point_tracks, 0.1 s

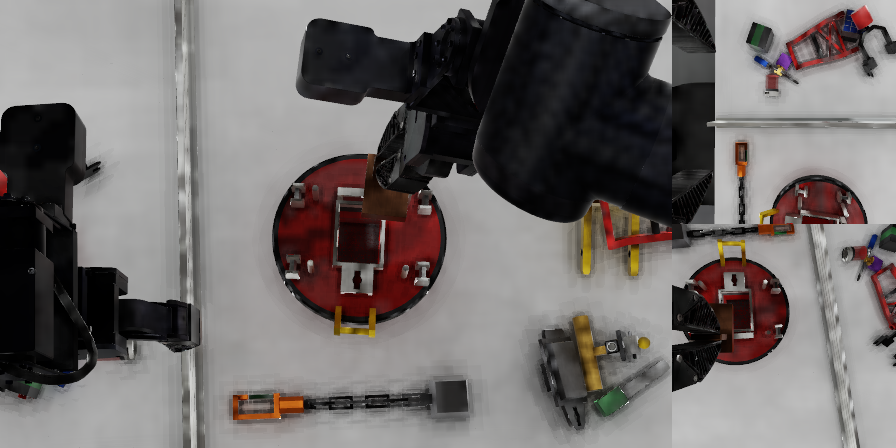R 51 -54 927, -26 21 94, 11 -96 25, 6. L -176 91 845, 5 24 97, 100 -5 -4, 99. Camera 1071, 0 -25 -97
0: (445.2, 118.3, 0.814)
1: (393.7, 175.4, 0.923)
2: (396.7, 146.5, 0.930)
10: (66.5, 315.9, 0.729)
11: (187.4, 336.3, 0.843)
12: (36.8, 343.8, 0.848)

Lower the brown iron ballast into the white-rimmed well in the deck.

0: (432.3, 134.8, 0.819)
1: (383.3, 186.9, 0.929)
2: (385.1, 164.8, 0.934)
10: (66.9, 315.6, 0.729)
11: (187.6, 336.1, 0.843)
12: (36.9, 343.6, 0.848)
